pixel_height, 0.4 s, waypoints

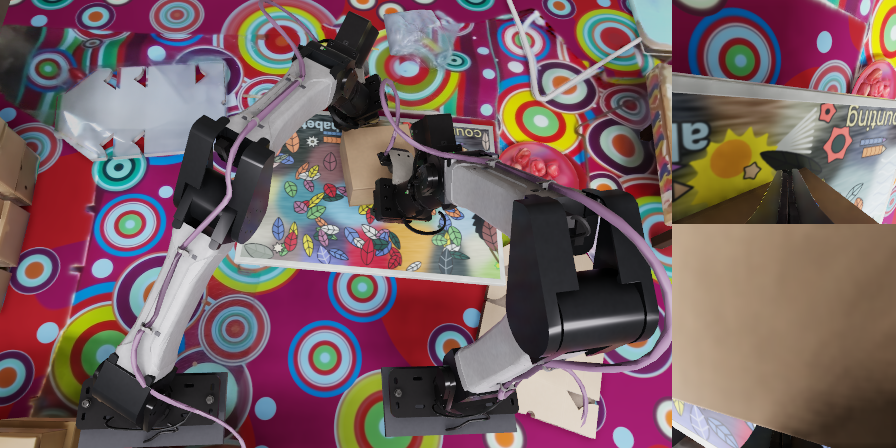R 122 712 311, -41 90 15, 91 39 12, 0. L 122 698 502, 52 83 22, 83 -55 13, 0. Camera 944, 6 93 37, 100 -7 0

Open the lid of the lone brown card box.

R378193247506503498500 L376120251501498502500
